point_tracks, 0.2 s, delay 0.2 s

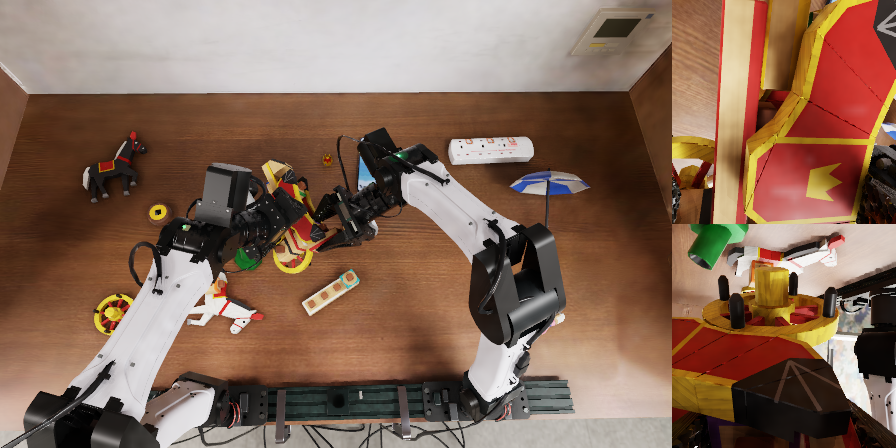R -34 22 743, -82 50 29, 41 85 -33, 47. L -89 -2 743, 47 -8 88, 65 -64 -41, 83. Camera 860, 1 -39 -92
0: (372.1, 202.1, 0.709)
1: (310.6, 220.3, 0.755)
2: (324.8, 251.5, 0.732)
10: (244.6, 229.0, 0.637)
11: (305.2, 204.5, 0.722)
12: (271.7, 240.1, 0.764)

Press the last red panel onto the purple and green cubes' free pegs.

0: (385.0, 197.6, 0.719)
1: (333.5, 223.2, 0.781)
2: (337.1, 233.0, 0.774)
10: (210.6, 221.5, 0.634)
11: (258.0, 189.9, 0.737)
12: (230.3, 233.0, 0.763)
